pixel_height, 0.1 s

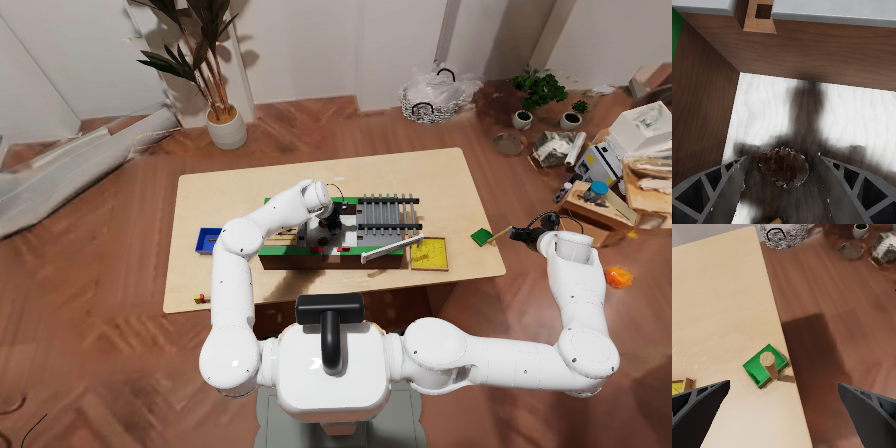R 555 1085 604, -5 75 65, 98 16 -12, 74. L -20 1206 728, 32 93 18, 16 14 -98, 44. Camera 1273, -2 86 52, 100 2 0

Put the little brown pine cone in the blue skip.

R521235188500500500501 L338224063500500500499
